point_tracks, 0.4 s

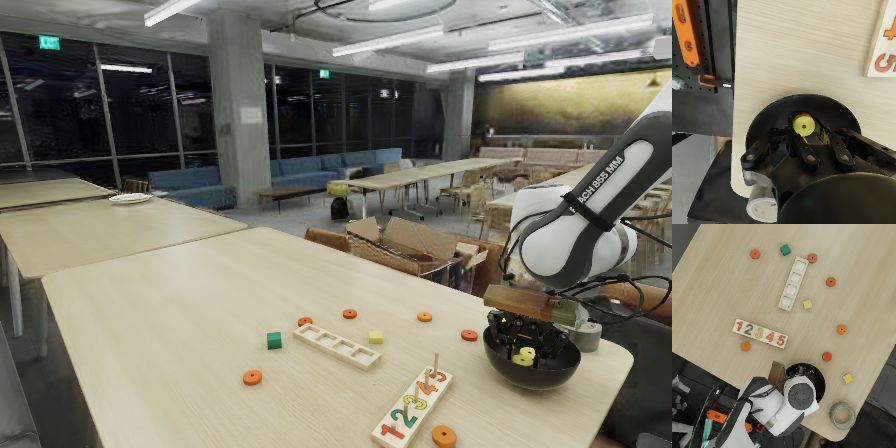R 359 268 717, 2 97 24, -81 -12 58, 37. Camera 485, -2 -97 -26
0: (528.9, 306.0, 0.689)
1: (539.2, 368.4, 0.701)
2: (506.8, 358.3, 0.734)

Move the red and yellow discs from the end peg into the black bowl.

0: (532.4, 306.7, 0.686)
1: (546.6, 370.1, 0.696)
2: (505.4, 357.3, 0.737)
